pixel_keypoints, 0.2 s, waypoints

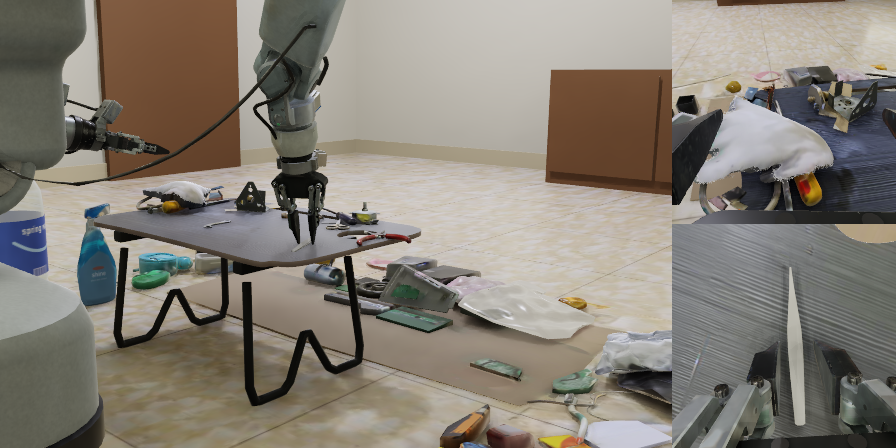R -52 24 1347, 8 90 43, 95 6 -30, 25. L -369 -152 1621, 75 12 65, 64 15 -76, 101. Camera 295, 0 -98 -19

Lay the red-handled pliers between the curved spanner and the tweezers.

R466396497459492497486495496
